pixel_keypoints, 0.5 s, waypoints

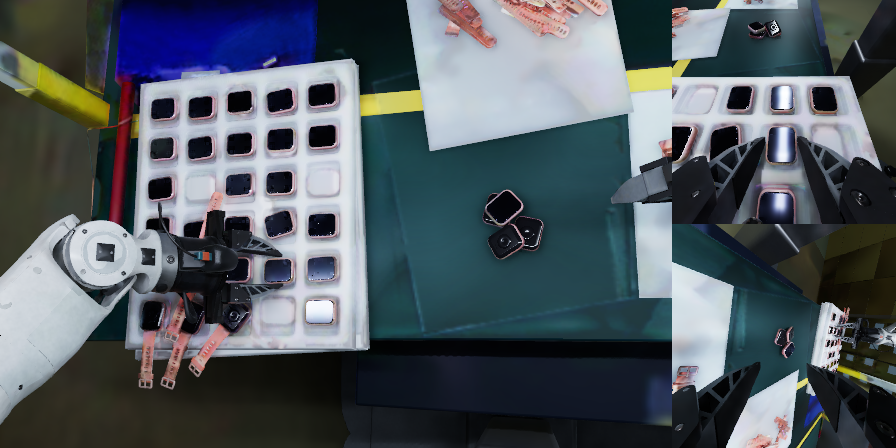R 336 -36 720, -49 26 83, -86 4 -52, 55. L -90 64 906, 79 11 60, 1 98 -19, 38. Camera 893, -27 -19 -94

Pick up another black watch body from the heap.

R753488532734482531680515578 L338540440423586444423517446
